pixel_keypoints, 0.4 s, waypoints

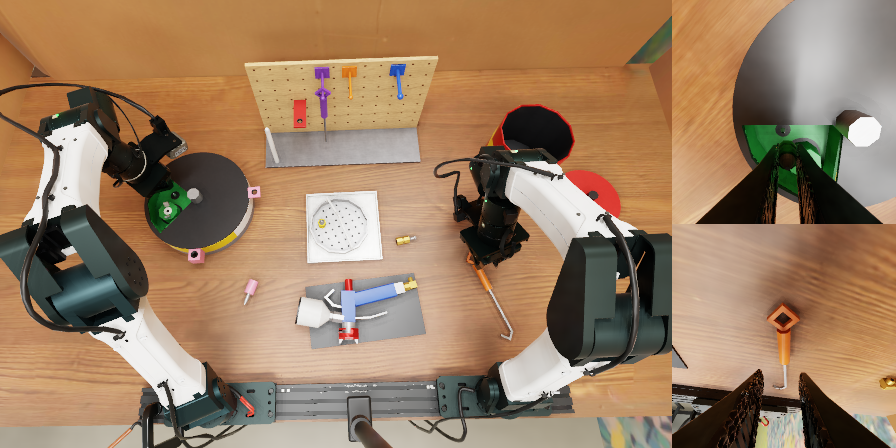R 295 73 752, 15 63 76, 93 -36 12, 31. L -354 -84 793, 12 20 97, 78 58 -22, 15. Camera 801, -1 -34 -94

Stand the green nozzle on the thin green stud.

R660499499637564500662547501 L294418528334450526328443522
